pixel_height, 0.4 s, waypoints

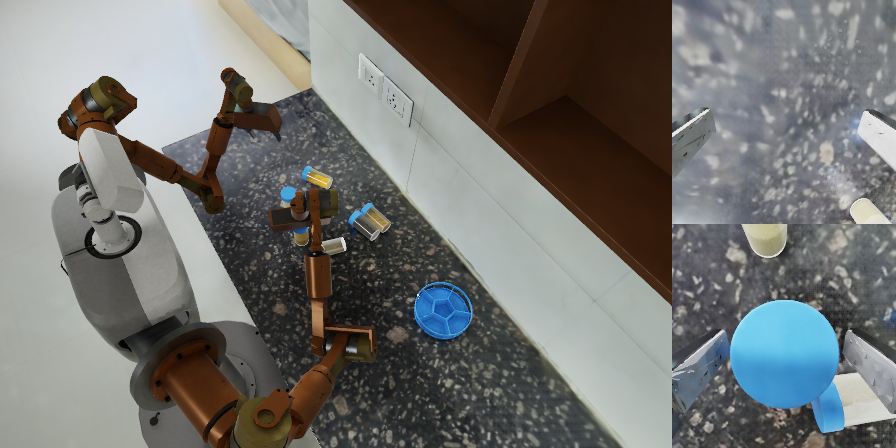R -97 1102 713, -6 93 37, 98 -1 18, 66. L -224 1087 1048, 21 96 15, 94 -16 -31, 84. Camera 1185, 0 84 55, 100 0 0

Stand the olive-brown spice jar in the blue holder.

R301225083500500500460 L266136098
